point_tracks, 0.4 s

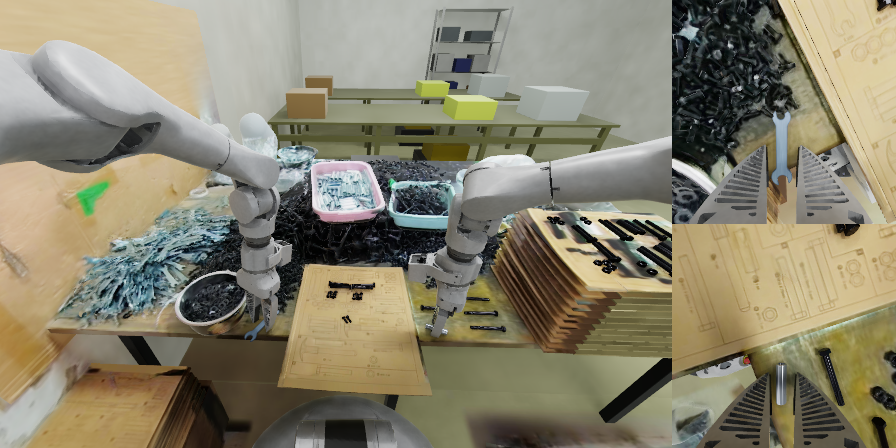R 254 260 689, 0 83 55, 37 -51 77, 31. L -191 252 703, -8 89 44, 84 30 -45, 39. Base. Camera 614, 0 -83 -55
0: (446.6, 293.6, 0.623)
1: (435.1, 334.6, 0.669)
2: (436.9, 318.4, 0.709)
10: (260.5, 284.2, 0.651)
11: (270.6, 326.3, 0.690)
12: (254.3, 315.9, 0.717)
base: (0.000, 0.000, 0.000)

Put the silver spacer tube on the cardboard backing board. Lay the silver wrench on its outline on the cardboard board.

0: (446.5, 293.6, 0.623)
1: (435.1, 334.9, 0.669)
2: (436.9, 318.2, 0.710)
10: (261.2, 285.5, 0.652)
11: (271.4, 327.5, 0.692)
12: (254.9, 317.0, 0.719)
base: (0.000, 0.000, -0.005)
